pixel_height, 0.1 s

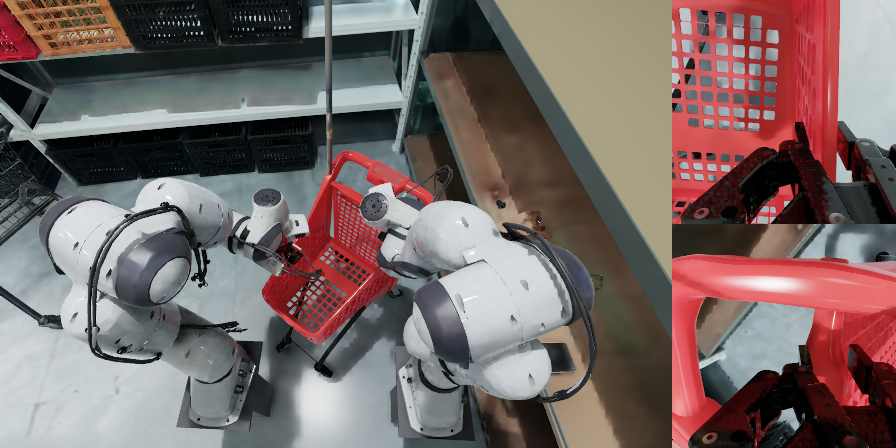R 181 950 595, 31 86 40, -53 50 -68, 35. L -177 1035 512, -1 100 0, -86 0 52, 27. Camera 1621, -1 85 53, 100 1 0

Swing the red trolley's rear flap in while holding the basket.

R398224671500500500465 L286260586500500499473
